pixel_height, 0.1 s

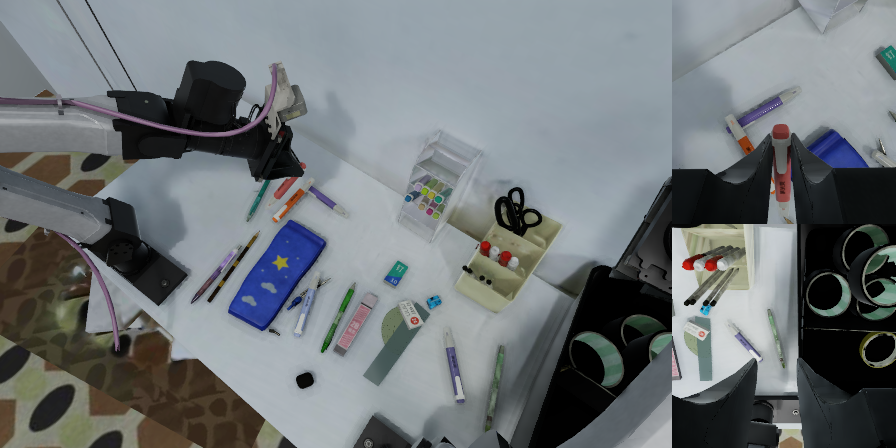R 320 400 164, 29 87 39, 82 -2 -57, 30. L -67 557 428, 82 52 22, 31 -9 -95, 12. Camera 717, 0 87 49, 100 0 0

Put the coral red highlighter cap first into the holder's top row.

R636274317500500500501 L314177194521540478488
